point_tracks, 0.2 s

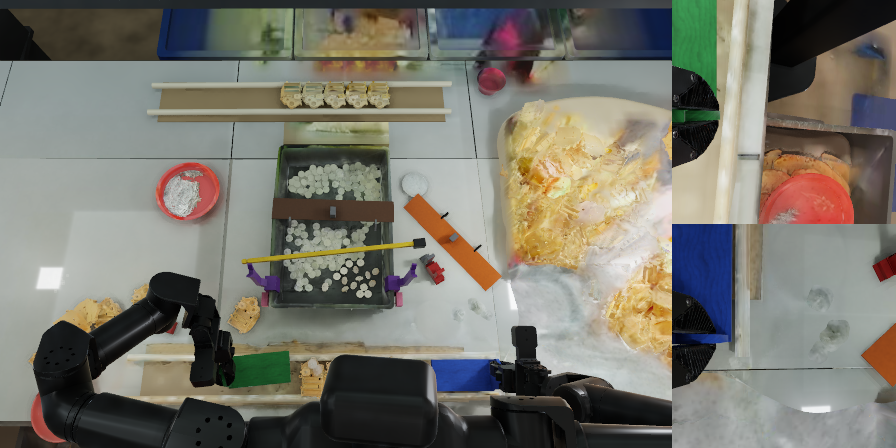R 422 371 1233, 0 9 100, 100 -1 0, 8. L -281 393 1201, 5 78 63, -100 9 -3, 8. Camera 1389, 0 -35 -94
0: (515.8, 377.2, 1.114)
1: (492.8, 366.6, 1.233)
2: (503.7, 366.6, 1.233)
10: (214.9, 350.2, 1.125)
11: (219.3, 379.6, 1.200)
12: (230.5, 378.5, 1.201)

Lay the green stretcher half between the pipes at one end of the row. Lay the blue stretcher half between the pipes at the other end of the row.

0: (515.8, 377.2, 1.114)
1: (494.4, 366.7, 1.233)
2: (502.1, 366.6, 1.233)
10: (218.4, 352.9, 1.132)
11: (223.2, 381.6, 1.207)
12: (231.1, 381.2, 1.208)
